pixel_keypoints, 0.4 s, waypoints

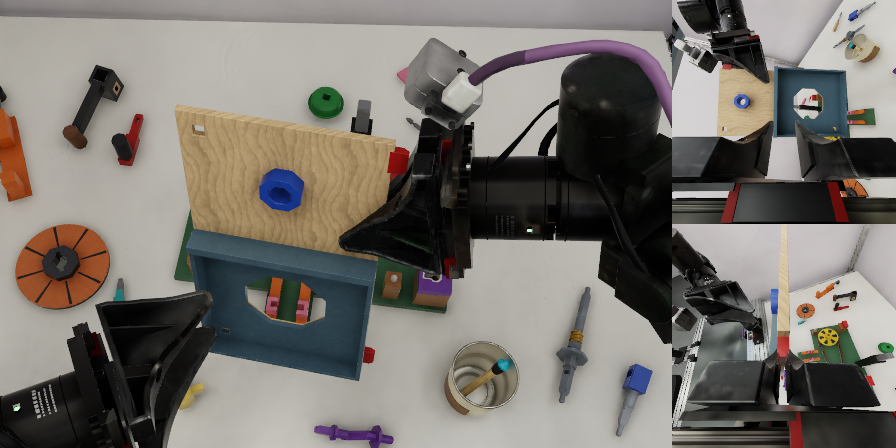R 14 5 526, -97 -1 26, 19 -73 66, 6. L -101 77 515, 89 -29 35, -4 73 69, 36. Camera 863, 4 -44 -90

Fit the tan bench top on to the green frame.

R661535530502574510503545505 L198742500369685497362620503
